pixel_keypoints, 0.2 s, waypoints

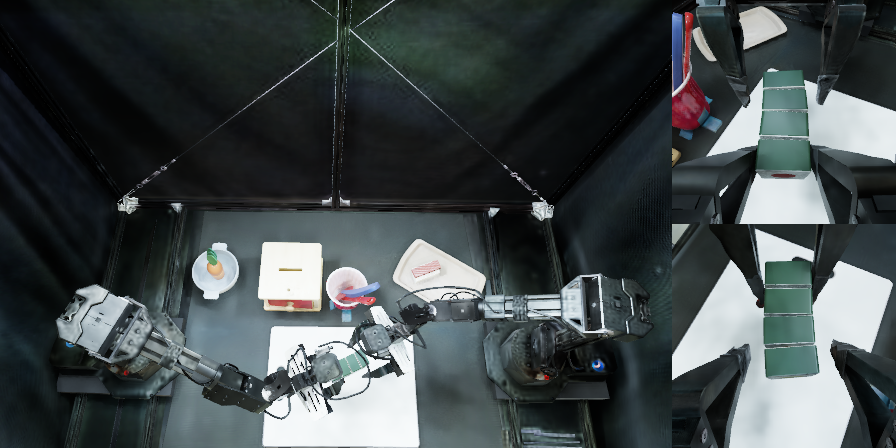R 51 301 1064, -69 57 44, -43 -82 39, 63. L 0 325 1059, 65 1 76, 43 82 -37, 36. Camera 1235, 2 -43 -90

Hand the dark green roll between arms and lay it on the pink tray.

R559666501523718507515691493 L462740500505733502496706498
